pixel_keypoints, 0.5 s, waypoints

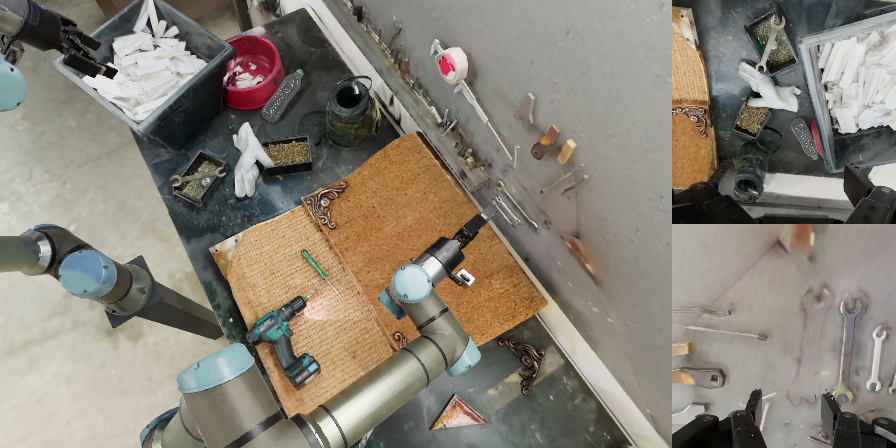R 355 -19 946, 74 -65 16, 8 32 94, 52. L -488 -348 854, 41 8 91, -55 -77 32, 88. Camera 1210, 0 -35 -93

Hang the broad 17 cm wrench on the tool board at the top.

R606553464642488465635500460 L196186486
